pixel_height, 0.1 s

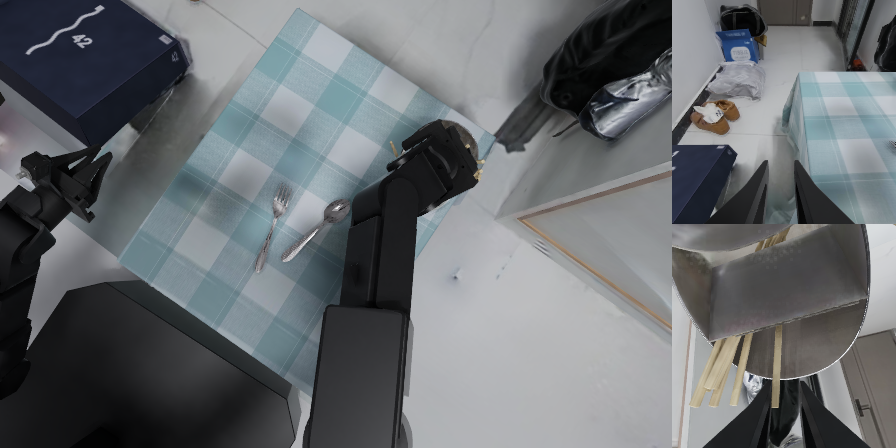R 185 736 183, 51 72 46, -54 -15 83, 20. L -363 762 174, 51 37 78, 84 0 -55, 19. Camera 936, 0 100 9, 100 0 0

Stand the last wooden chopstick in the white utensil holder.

R457148203503504502501 L100155174500500500501
